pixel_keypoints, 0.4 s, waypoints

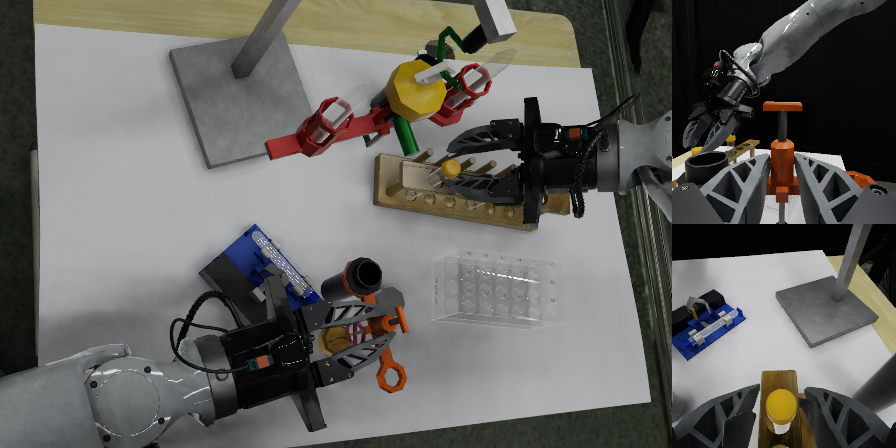R 139 -66 958, -95 2 33, 7 -96 28, 34. L 42 101 814, 91 -22 36, 29 95 -14, 16. Camera 924, 37 -24 -90

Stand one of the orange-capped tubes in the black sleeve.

R724408500618428505618405495 L430703500546667501539637499
